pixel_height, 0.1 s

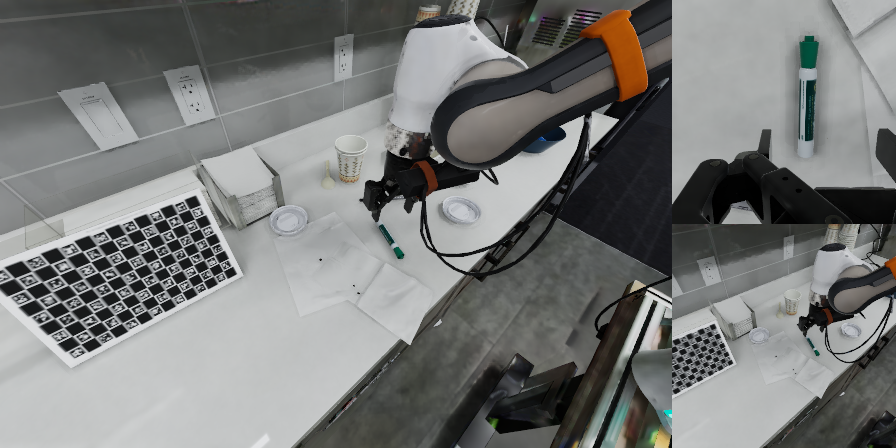R 131 408 405, 0 100 0, -94 0 -34, 75. Camera 497, 1 74 67, 100 -1 0

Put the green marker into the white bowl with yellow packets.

R392226051500499500471
